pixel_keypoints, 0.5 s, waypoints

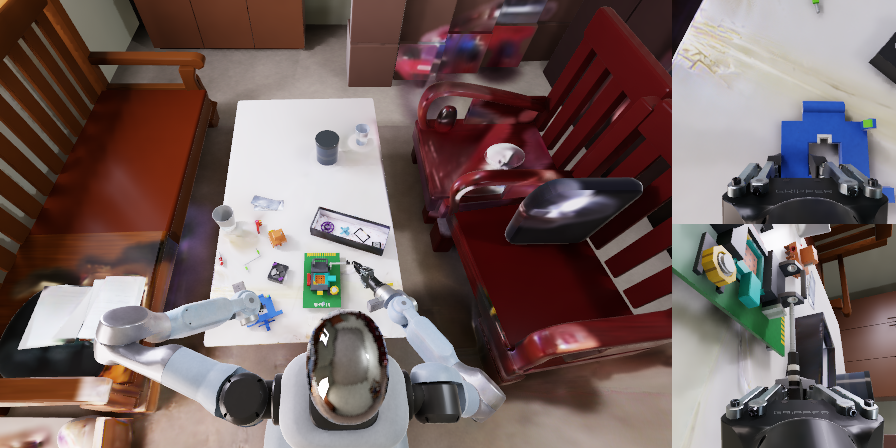R 78 166 1458, -52 -49 70, 1 -82 -57, 13. L -325 351 1387, -11 32 94, 91 -34 22, 30. Camera 1383, 2 -53 -85

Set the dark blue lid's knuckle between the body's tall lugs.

R535585500518562497519557502 L414624481420627480415630485
